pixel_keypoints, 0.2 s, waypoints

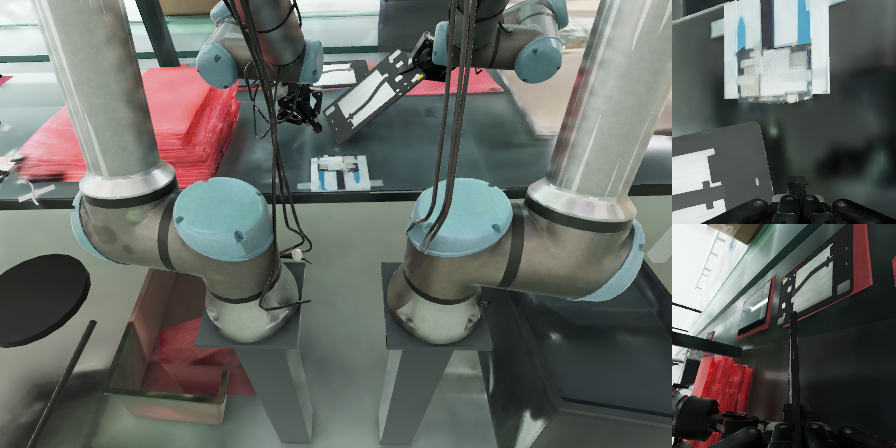R 161 -354 893, -82 16 55, 56 44 70, 7. L -46 -237 936, 52 57 63, -85 37 37, 0. Camera 565, -2 -68 -74

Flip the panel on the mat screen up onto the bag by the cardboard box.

R620238495568264499571274493 L452296499
